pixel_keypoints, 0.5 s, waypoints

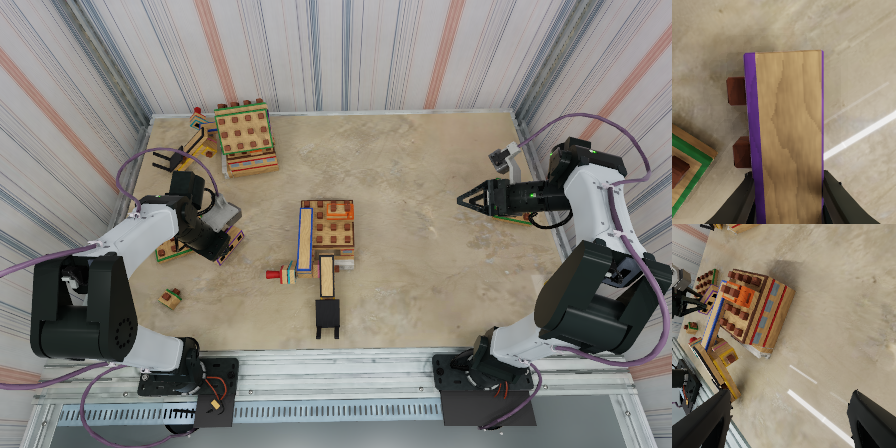R 270 -45 762, -75 4 66, 66 1 75, 59. L -275 57 886, 13 32 94, 85 44 -27, 32. Camera 845, -1 -49 -87

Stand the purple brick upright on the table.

R654418505589452517607449505 L358497462389518475383511466
